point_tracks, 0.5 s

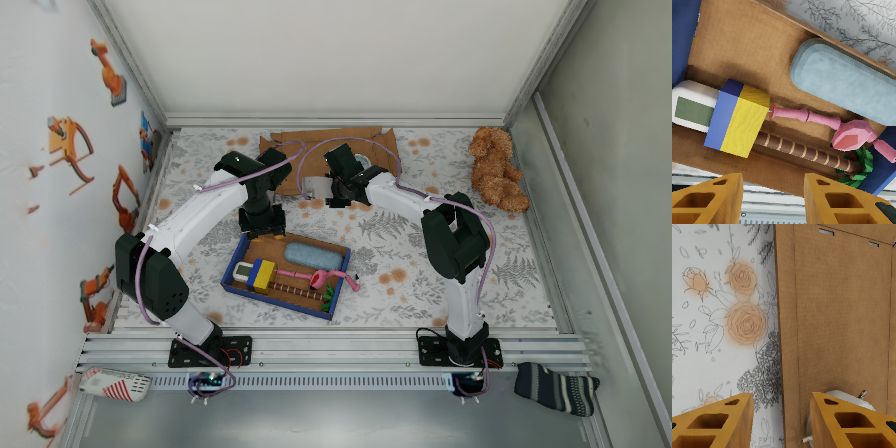R -18 -94 1029, -37 -2 93, -3 -100 -4, 28. L -160 30 881, 5 53 84, 99 -15 4, 31. Camera 946, 0 -50 -87
0: (346.3, 187.4, 0.917)
1: (329.7, 199.0, 1.030)
2: (329.3, 181.8, 1.028)
10: (258.2, 208.1, 0.780)
11: (280.0, 234.9, 0.882)
12: (259.0, 238.2, 0.880)

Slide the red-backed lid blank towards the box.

0: (346.1, 186.7, 0.951)
1: (332.4, 196.8, 1.067)
2: (331.6, 179.8, 1.063)
10: (263.4, 205.8, 0.782)
11: (283.1, 232.9, 0.885)
12: (262.5, 233.3, 0.886)
